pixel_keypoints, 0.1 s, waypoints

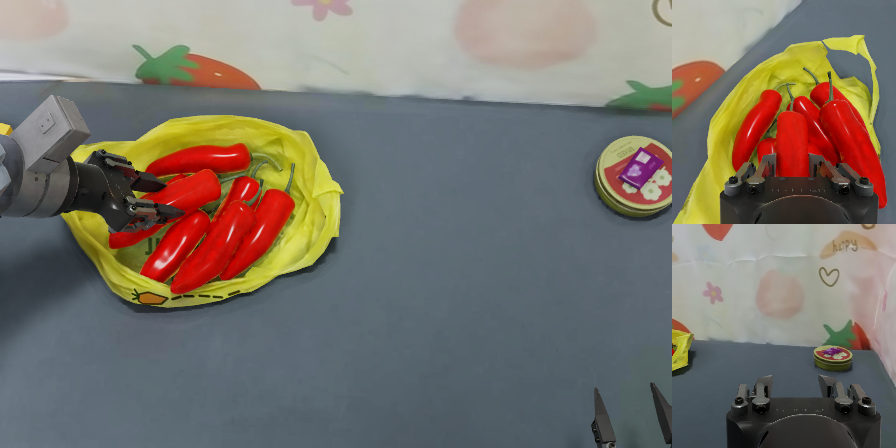R 283 168 805, -8 -78 62, 100 -8 3, 53. L -193 -27 965, 48 8 87, 51 79 -35, 35. Camera 934, 0 -40 -92

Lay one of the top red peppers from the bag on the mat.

R827898501749760500827750501 L243434463331472469315432464
